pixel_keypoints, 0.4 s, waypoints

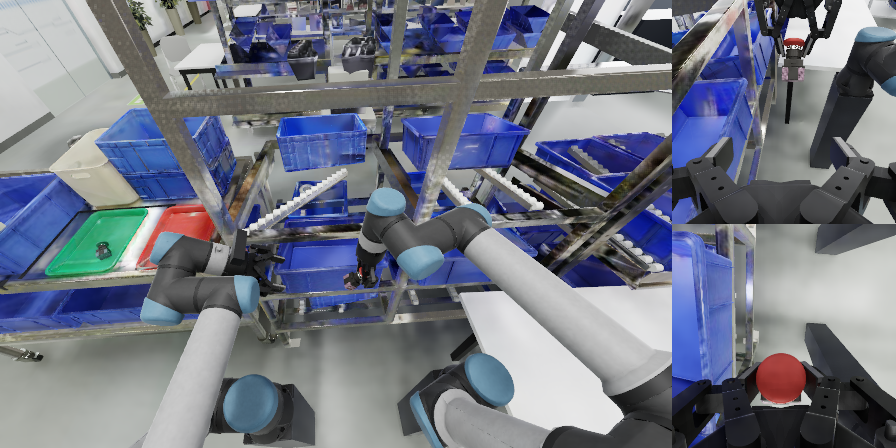R 77 149 740, -11 68 73, 16 73 -66, 33. L -150 139 707, 81 30 50, 16 70 -69, 85. Camera 978, -3 -67 -74

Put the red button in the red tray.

R509539483502572470503581499 L445566551483605546482561532
